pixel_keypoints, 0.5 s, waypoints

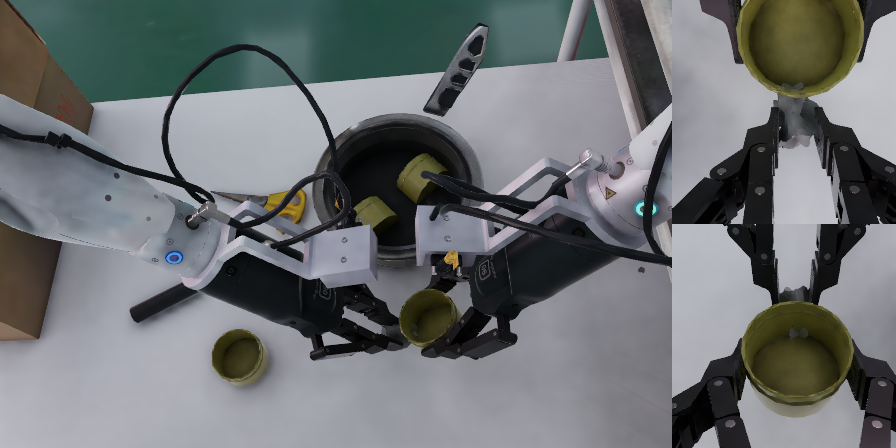R 101 108 617, -44 49 75, 4 -82 57, 61. L 62 123 643, 73 41 55, -4 82 -57, 22. Camera 701, -15 -45 -88

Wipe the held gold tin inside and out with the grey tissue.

R666578501595694506592605496 L459588458545665466544625457
